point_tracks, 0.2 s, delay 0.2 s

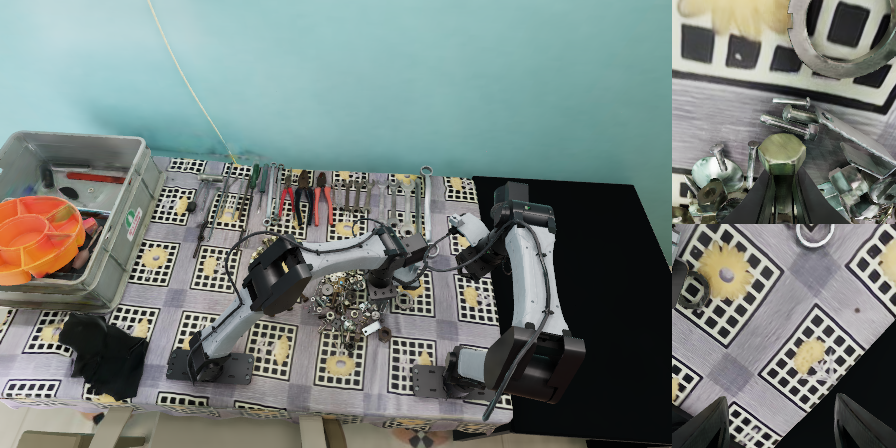R 307 94 879, -11 42 90, 82 -48 32, 57. L 105 176 1008, -2 53 85, 15 84 -52, 12. Camera 977, 1 -53 -85
0: (496.7, 246.2, 0.771)
1: (459.0, 274.2, 0.867)
2: (483.0, 256.8, 0.892)
10: (381.5, 272.0, 0.906)
11: (377.4, 297.2, 0.999)
12: (374.9, 285.7, 1.016)

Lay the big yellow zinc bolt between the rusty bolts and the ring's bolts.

0: (496.8, 246.2, 0.771)
1: (458.9, 274.3, 0.867)
2: (483.1, 256.7, 0.892)
10: (376.3, 264.2, 0.878)
11: (371.6, 288.6, 0.975)
12: (370.4, 281.3, 0.986)
